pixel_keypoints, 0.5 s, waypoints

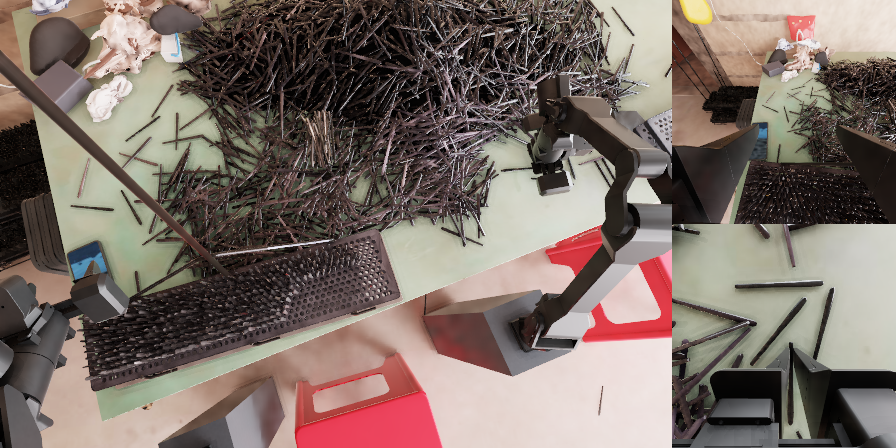R 478 -138 896, 30 24 93, 9 96 -27, 3. L -386 79 537, -26 -58 77, 94 -34 7, 86. Camera 844, 0 -25 -97

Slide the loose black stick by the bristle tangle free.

R714380500701408499703417501 L199689500
